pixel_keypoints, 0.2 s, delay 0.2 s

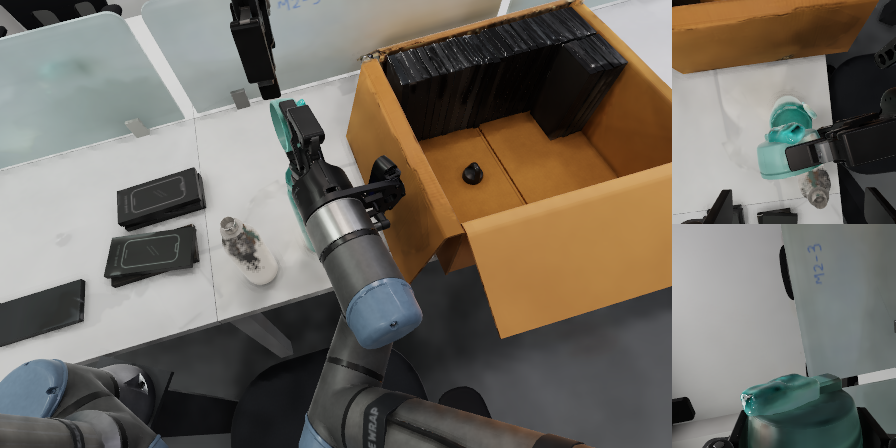R -68 -142 533, -40 -79 47, -7 54 84, 72. L -80 -185 453, 10 48 87, 14 86 -49, 88. Camera 757, -10 -47 -88

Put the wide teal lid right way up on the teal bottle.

R484445500438345539467361465 L403127501437321501433233500
